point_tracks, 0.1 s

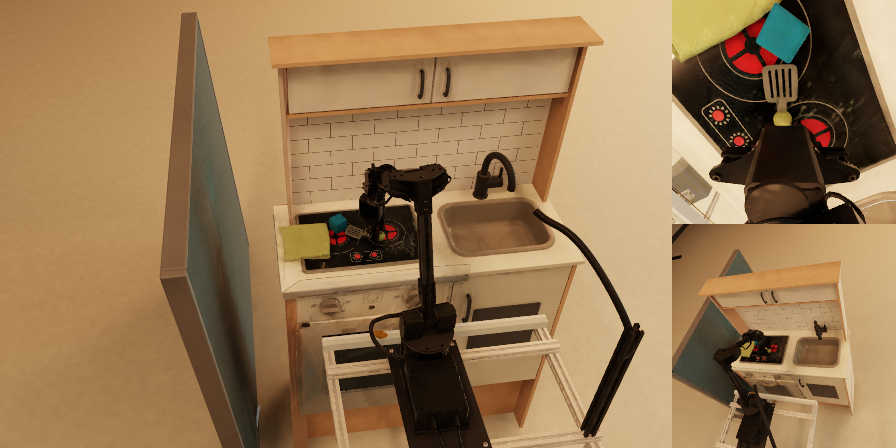R 88 20 1485, 1 74 67, 38 -63 68, 21. Camera 1094, 0 -74 -67
0: (377.1, 191.2, 1.404)
1: (372.5, 238.7, 1.471)
2: (378.8, 227.0, 1.499)

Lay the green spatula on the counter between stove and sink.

0: (377.8, 180.0, 1.382)
1: (374.6, 225.5, 1.456)
2: (377.8, 219.8, 1.470)
